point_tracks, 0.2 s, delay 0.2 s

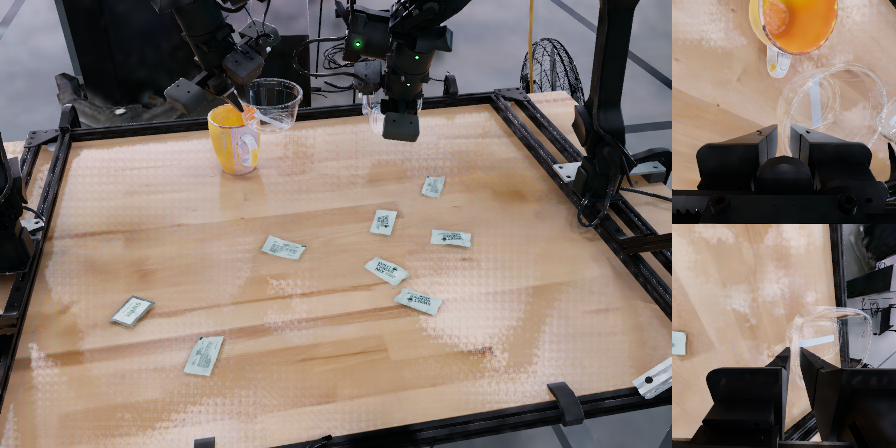R 96 -182 1055, -12 42 90, 5 -90 42, 9. L -142 -183 949, 25 59 77, 67 -68 30, 8. Camera 616, 0 -79 -61
0: (409.5, 70.2, 0.947)
1: (392.9, 122.8, 1.049)
2: (393.2, 108.6, 1.061)
10: (209.6, 37.7, 0.857)
11: (248.2, 97.1, 0.953)
12: (235.0, 108.5, 0.944)

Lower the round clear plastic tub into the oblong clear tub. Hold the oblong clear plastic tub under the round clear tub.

0: (409.2, 77.6, 0.943)
1: (387.2, 128.3, 1.044)
2: (385.3, 118.3, 1.052)
10: (218.8, 38.2, 0.869)
11: (255.6, 98.4, 0.963)
12: (245.9, 106.3, 0.957)
